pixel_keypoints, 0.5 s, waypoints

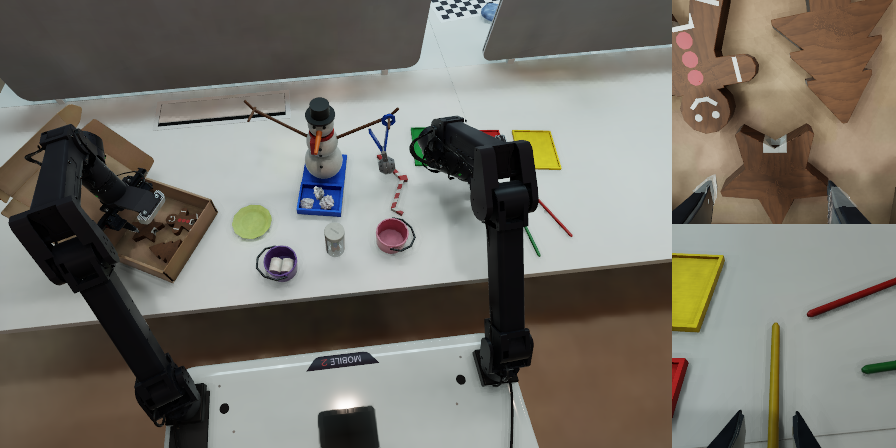R 390 -107 942, 88 23 42, 1 87 -50, 26. L -448 -11 892, 18 54 82, -35 82 -46, 56. Camera 824, -2 -49 -87

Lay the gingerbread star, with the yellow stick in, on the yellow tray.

R618428538652440533655458538 L285466549307531542327489544
